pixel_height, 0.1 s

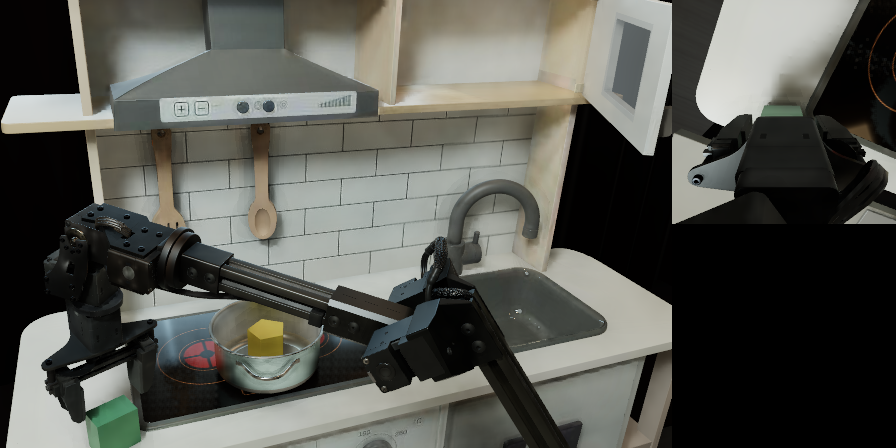R -192 360 454, -5 100 6, 71 -1 70, 50. Camera 417, 1 39 92, 100 -3 0

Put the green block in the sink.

R110395049500501500501
